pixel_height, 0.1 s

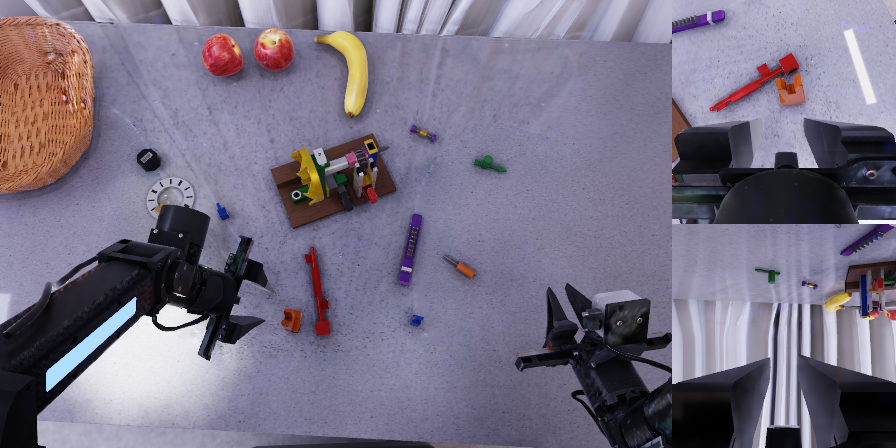R 279 576 111, -12 41 91, -99 -1 -13, 21. L -110 700 120, 54 84 -3, -32 17 -93, 42. Camera 766, 0 94 34, 100 0 0

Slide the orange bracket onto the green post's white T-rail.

R561296190500500500499 L268314066481484507501
